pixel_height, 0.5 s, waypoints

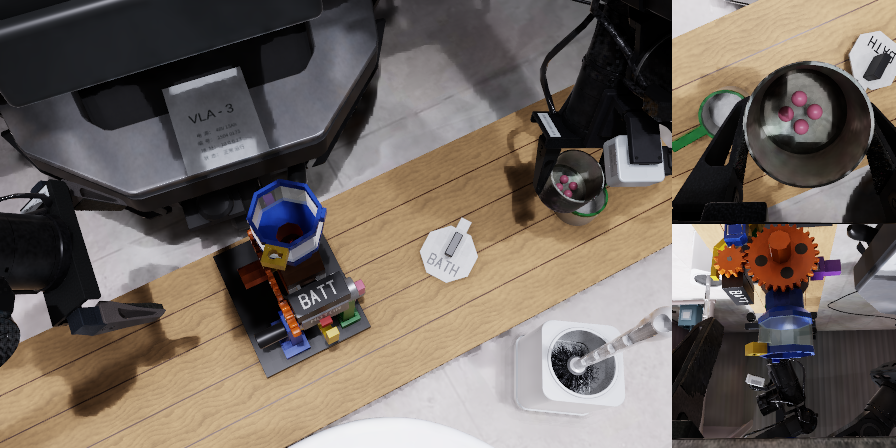R -180 534 170, 57 79 23, -40 2 92, 100. L 248 626 280, -6 89 -45, -99 -10 -6, 58. Camera 912, 0 94 35, 100 0 0

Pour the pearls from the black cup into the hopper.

R128255378500500500501 L483174344512480522459
